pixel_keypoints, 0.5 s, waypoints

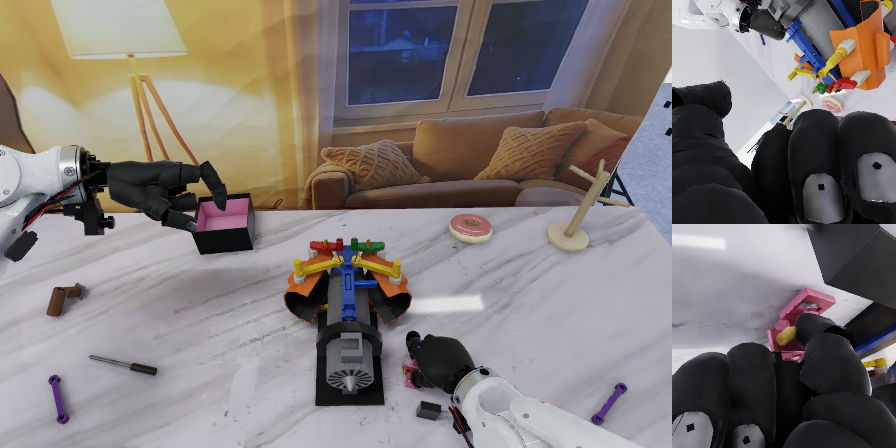R 141 258 712, -46 54 71, -28 67 -69, 13, tips -50 -117 188, -40 -138 195, -50 -116 104, -25 -109 113, -14 -106 108. L -187 -13 550, 81 58 -10, 44 -48 76, 43, tips -28 111 211, -14 155 213, -23 116 122, -2 109 119, 11 106 111. Camera 703, -2 -71 -70

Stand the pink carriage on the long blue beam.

R622572457578651387580662390r500500500 L356396385427489453396527480t500500500i501498499
